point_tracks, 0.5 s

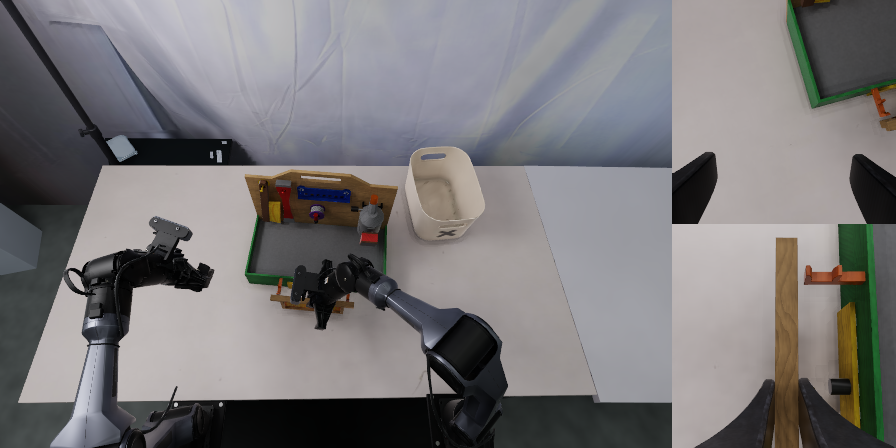R -60 190 914, -44 41 80, 9 -87 49, 14. L -311 90 786, 13 8 99, 93 33 -15, 87. Camera 988, 2 -48 -88
0: (332.9, 287.5, 0.818)
1: (310.9, 307.5, 0.905)
2: (312.6, 294.2, 0.922)
10: (154.6, 268.6, 0.667)
11: (211.6, 275.1, 0.778)
12: (167.7, 257.6, 0.794)

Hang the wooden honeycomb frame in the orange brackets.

0: (333.0, 279.5, 0.828)
1: (311.9, 299.2, 0.917)
2: (313.2, 287.8, 0.931)
10: (154.7, 268.6, 0.667)
11: (212.0, 275.3, 0.778)
12: (167.5, 257.6, 0.794)
